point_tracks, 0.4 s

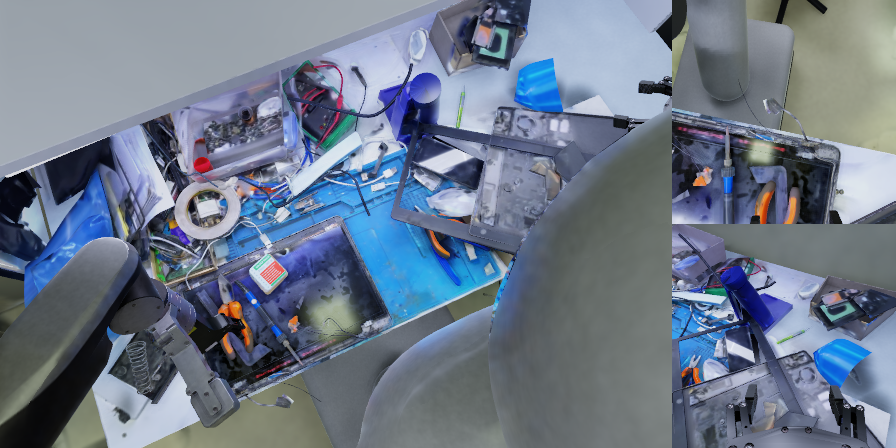R 441 -175 634, -63 -34 70, 65 -72 24, 69. L -190 201 702, 19 51 84, -78 60 -19, 67. Camera 819, 0 -28 -96
0: (743.1, 117.9, 0.549)
1: (622.4, 124.8, 0.623)
2: (652.1, 85.0, 0.644)
10: (182.7, 324.8, 0.601)
11: (196.4, 365.6, 0.694)
12: (240.8, 330.3, 0.710)

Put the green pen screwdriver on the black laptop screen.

10: (173.1, 331.5, 0.593)
11: (188.2, 372.3, 0.686)
12: (233.8, 335.8, 0.702)
